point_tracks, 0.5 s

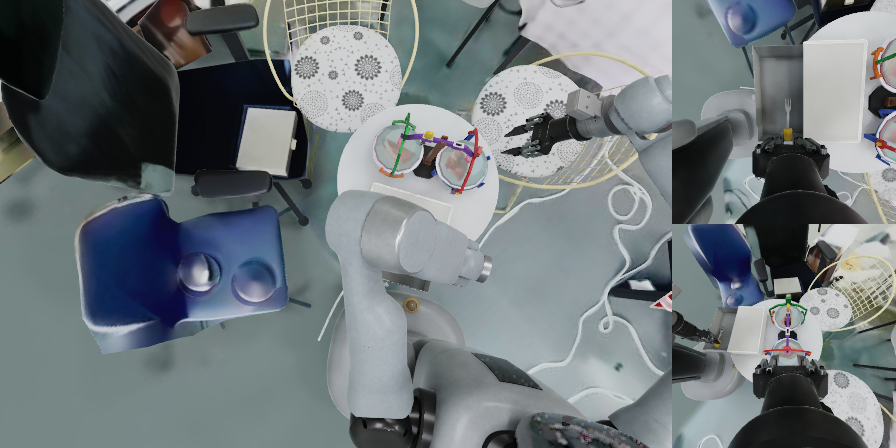R 420 -197 902, -40 2 91, 25 -96 13, 44. L 263 112 1040, 4 12 99, 32 -94 11, 19. Camera 1141, 0 -12 -99
0: (552.6, 131.9, 0.792)
1: (504.1, 156.2, 0.898)
2: (509.1, 132.0, 0.906)
10: (438.6, 262.7, 0.921)
11: (430.6, 256.9, 1.042)
12: (426.6, 270.1, 1.038)

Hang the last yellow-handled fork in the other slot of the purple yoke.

0: (552.6, 131.9, 0.792)
1: (504.1, 156.4, 0.897)
2: (509.1, 131.8, 0.906)
10: (435.9, 261.0, 0.911)
11: (429.1, 258.4, 1.031)
12: (427.2, 265.3, 1.029)
